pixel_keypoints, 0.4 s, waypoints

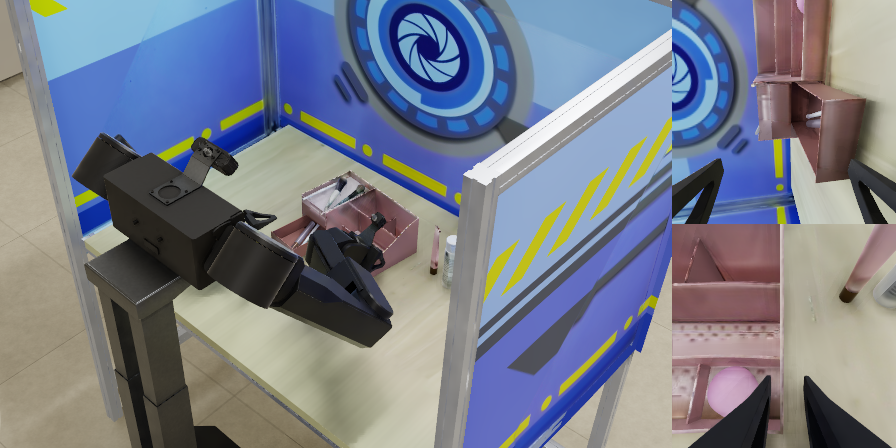R 100 89 2210, 56 25 79, 63 48 -60, 25. L -161 26 2234, 82 -24 52, -11 82 56, 97. Camera 1513, 0 -78 -63

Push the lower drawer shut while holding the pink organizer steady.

R513540501532549502546566500 L392535500
